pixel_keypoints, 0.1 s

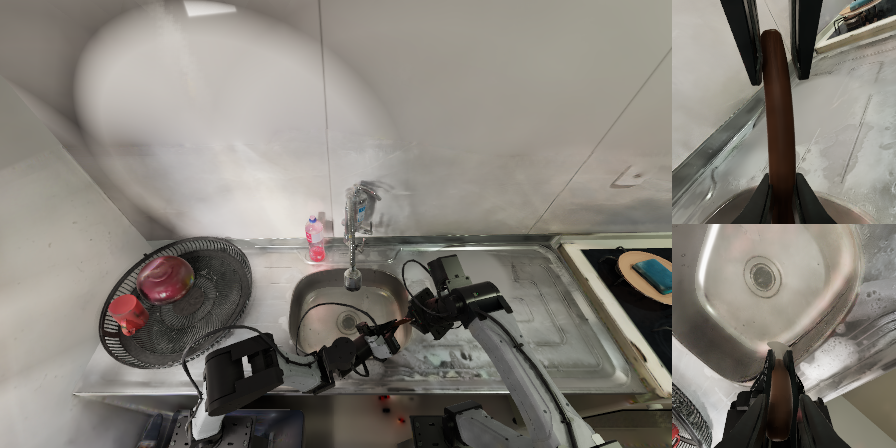R 193 241 699, -32 44 84, 54 81 -22, 17. L 157 275 747, 83 -43 37, 51 84 -17, 11. Camera 1013, -3 -66 -75

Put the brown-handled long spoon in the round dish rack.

R605628500568625504582656496 L522689498559654500555644497
